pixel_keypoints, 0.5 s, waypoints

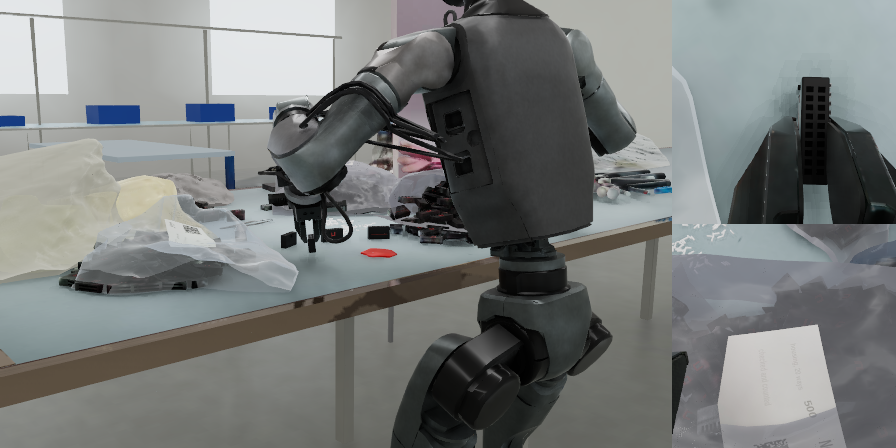R 278 -176 1313, -71 52 48, 49 -13 86, 82. L -39 20 1076, 5 71 70, 99 -11 4, 10. Camera 242, 0 -98 -18

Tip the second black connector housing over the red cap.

R700302500 L469433503499510503484520504
